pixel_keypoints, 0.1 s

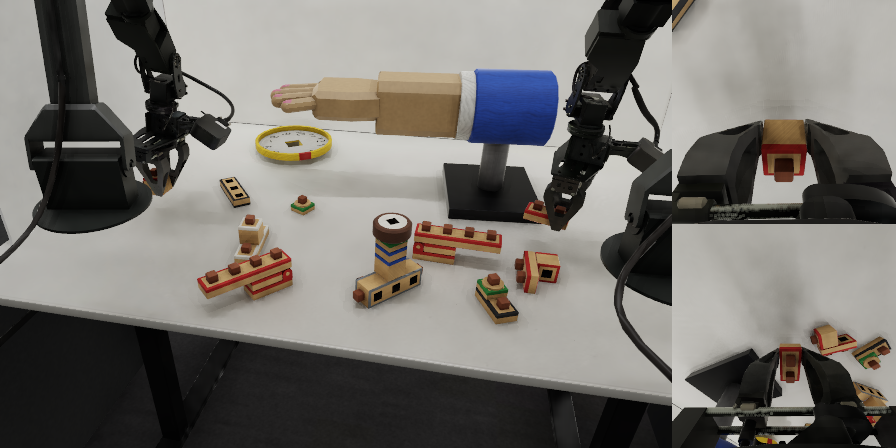R 338 -16 808, -3 84 54, -51 45 -73, 31. L -296 -74 918, -14 84 53, -30 47 -83, 31. Camera 476, 0 -86 -52

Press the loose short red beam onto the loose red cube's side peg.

R726354481702463472703472497 L336325491340433494343426468
